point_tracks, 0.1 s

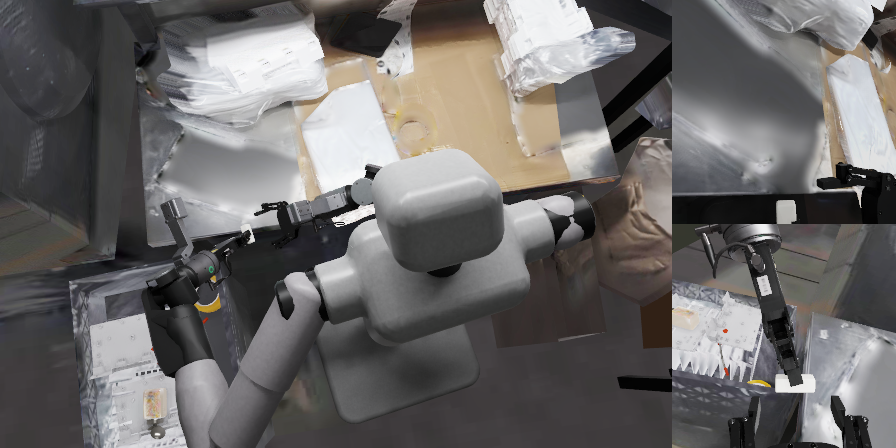R -162 10 1312, -90 31 31, -31 -95 6, 66. L -210 26 1320, 42 -37 83, 79 -30 -53, 8. Camera 1357, 0 -24 -97
0: (311.6, 211.5, 1.274)
1: (271.1, 246.1, 1.309)
2: (259.7, 210.5, 1.315)
10: (214.2, 257.4, 1.220)
11: (249.2, 233.7, 1.313)
12: (240.7, 237.2, 1.327)

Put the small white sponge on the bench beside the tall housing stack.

0: (303.5, 214.1, 1.281)
1: (263.5, 248.5, 1.315)
2: (252.2, 213.3, 1.320)
10: (214.3, 257.5, 1.220)
11: (248.0, 234.2, 1.315)
12: (241.9, 236.7, 1.325)
